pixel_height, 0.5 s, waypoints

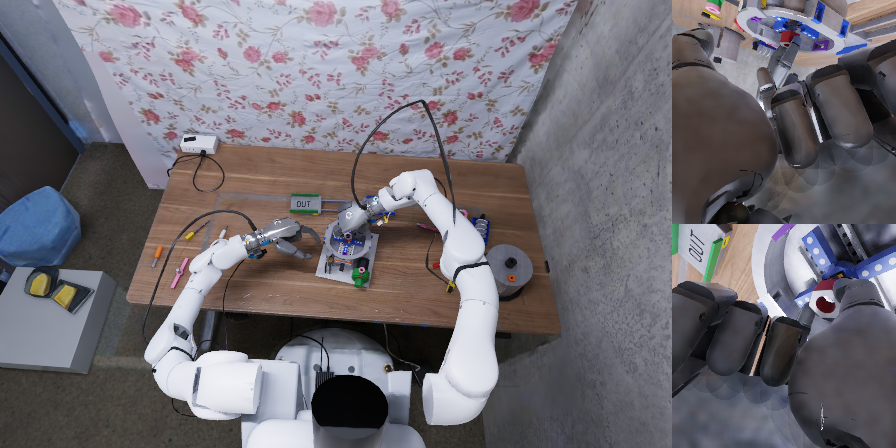R 71 1160 644, 1 97 25, 100 0 -6, 24, tips -56 -147 228, -56 -182 230, -21 -142 134, -1 -145 130, 17 -145 120. L -48 1107 564, 65 74 -18, 45 -17 88, 46, tips -81 140 217, -80 197 217, -35 150 115, -15 151 116, 7 157 113. Camera 1264, 2 86 51, 100 -2 0

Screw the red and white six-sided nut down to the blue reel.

R349237095500500500476i500500500r500500500 L313249156500500500502t500500500i500499500
